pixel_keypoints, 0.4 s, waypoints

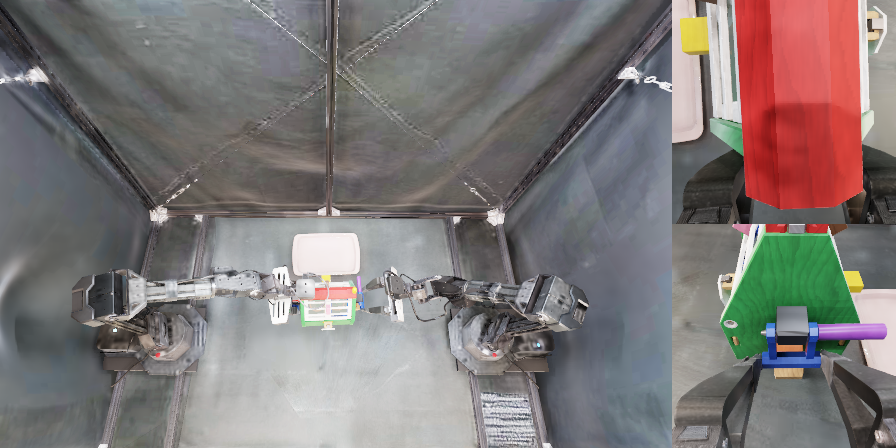R 81 221 1142, -91 24 35, -7 -90 43, 44. L -113 227 1130, 40 38 84, 5 90 -43, 46. Camera 1243, 3 -44 -90

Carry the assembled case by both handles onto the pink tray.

R558525570522540576520532558 L440518575461544577461535560
